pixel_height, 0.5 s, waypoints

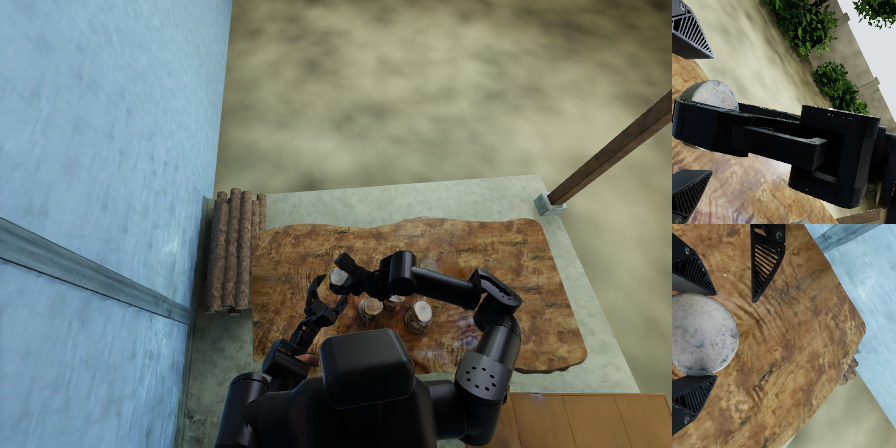R 11 1120 334, -46 82 34, 60 0 80, 72. L 5 1107 312, 44 31 84, 73 42 -54, 96. Camera 1310, 0 90 44, 100 0 0

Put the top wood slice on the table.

R338277191500500500484 L340276198500500500460
